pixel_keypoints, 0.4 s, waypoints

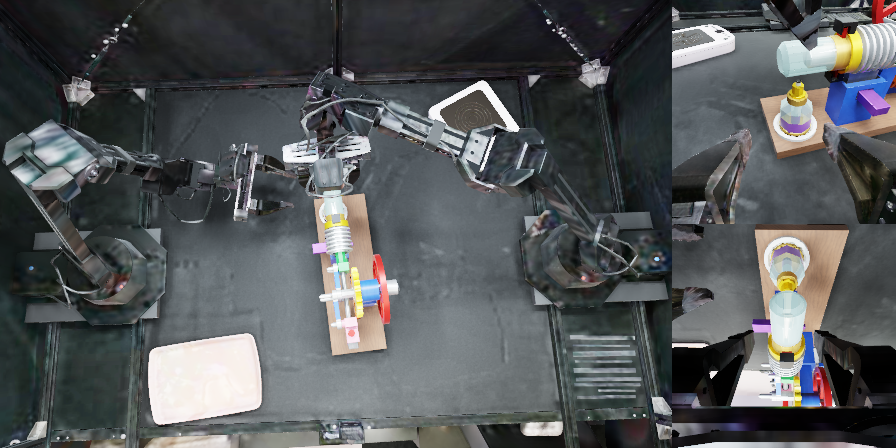R -10 -62 944, 6 69 72, 99 -13 3, 51. L -96 -68 1001, 98 15 16, -10 96 -26, 53. Camera 1053, 0 -23 -97

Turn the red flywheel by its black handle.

R490364492474446492515440492 L392435500450477499455422501
